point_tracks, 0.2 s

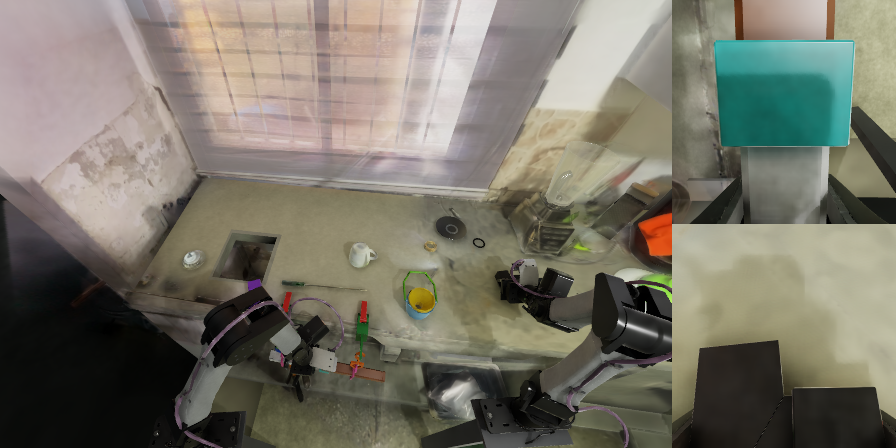R 571 189 949, 6 -18 98, 100 -5 -7, 67. L -80 444 935, 17 61 78, -16 80 -58, 30. Camera 875, 0 -64 -77
0: (533.6, 297.7, 0.831)
1: (497.4, 282.4, 0.952)
2: (525.1, 281.6, 0.946)
10: (301.1, 352.4, 0.842)
11: (309.4, 370.7, 0.921)
12: (312.7, 354.0, 0.950)

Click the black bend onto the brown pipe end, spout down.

0: (537.9, 293.6, 0.813)
1: (501.9, 278.8, 0.933)
2: (526.9, 277.8, 0.928)
10: (301.2, 352.4, 0.842)
11: (309.8, 368.9, 0.924)
12: (312.4, 355.8, 0.947)
